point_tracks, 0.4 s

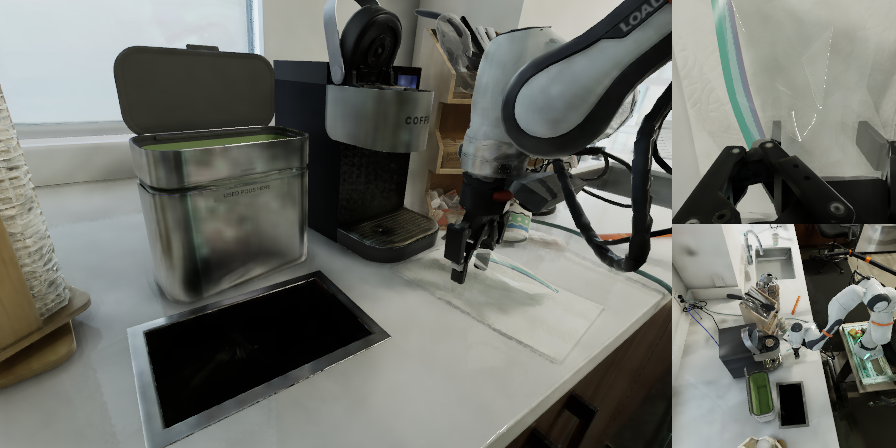R 219 78 565, -4 91 40, -78 23 -59, 65. Camera 319, 5 -91 -41
0: (484.9, 202.9, 0.517)
1: (483.3, 264.0, 0.590)
2: (454.6, 280.0, 0.540)

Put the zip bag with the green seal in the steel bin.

0: (492.6, 130.6, 0.437)
1: (468.3, 208.4, 0.513)
2: (450.9, 214.8, 0.487)
